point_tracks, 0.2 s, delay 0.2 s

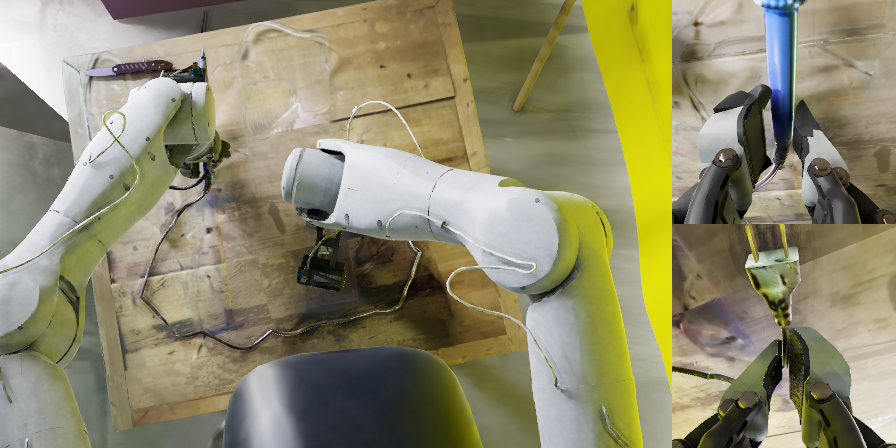R -15 -12 1229, -1 17 98, -98 -19 2, 4. L -205 -100 1237, 0 16 99, 100 -6 1, 13. Camera 1235, 0 -16 -99
0: (326.0, 200.9, 1.111)
1: (333.6, 217.8, 1.229)
2: (318.9, 215.0, 1.229)
10: (192.4, 140.9, 1.118)
11: (216.8, 160.3, 1.237)
12: (196.0, 161.6, 1.237)

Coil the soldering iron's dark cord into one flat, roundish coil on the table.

0: (301.4, 220.3, 1.105)
1: (310.8, 232.8, 1.224)
2: (298.1, 234.5, 1.223)
10: (192.9, 142.4, 1.118)
11: (212.7, 163.2, 1.236)
12: (200.2, 161.9, 1.236)
